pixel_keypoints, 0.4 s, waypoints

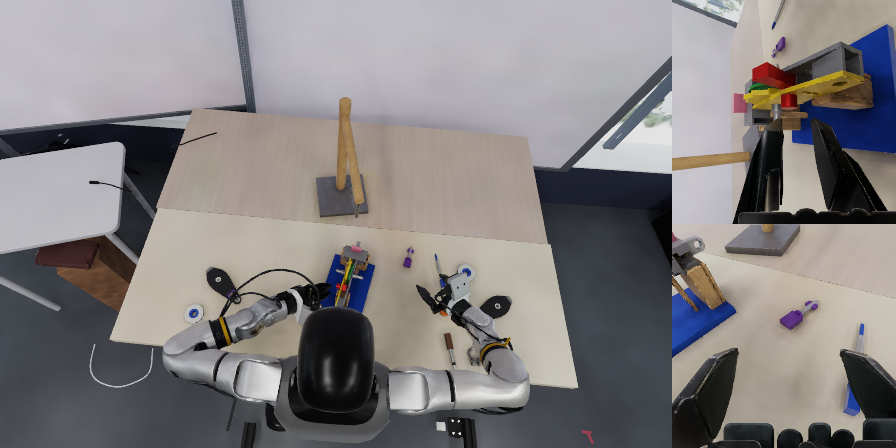R 252 155 1031, -47 -46 75, 88 -33 35, 73. L -23 165 978, 78 -19 60, -18 84 51, 19. Camera 1041, 2 -49 -87

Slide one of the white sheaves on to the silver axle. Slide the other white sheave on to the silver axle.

R651605510614580549650580521 L409648489453637501444587494
